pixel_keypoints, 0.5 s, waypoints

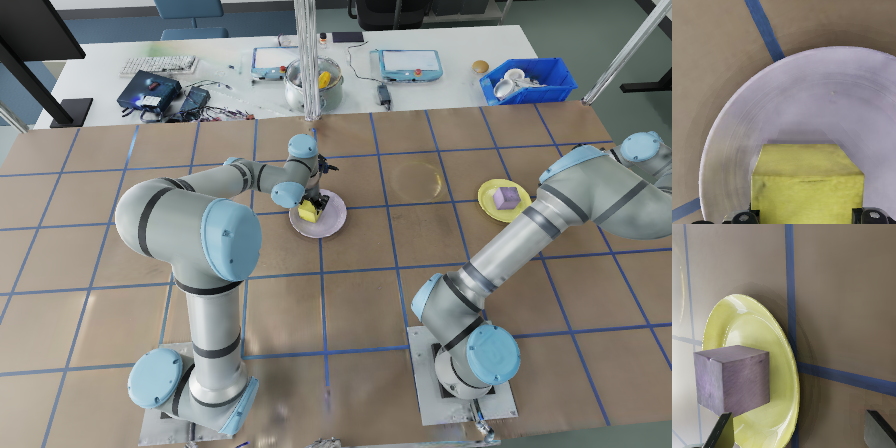R 713 -110 1193, -70 40 59, 71 30 63, 87. L -88 -52 1181, 0 51 86, 93 32 -19, 51. Camera 1038, 0 -50 -87

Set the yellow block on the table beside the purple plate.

R744427501699443498711461503 L453453421462487433453485424
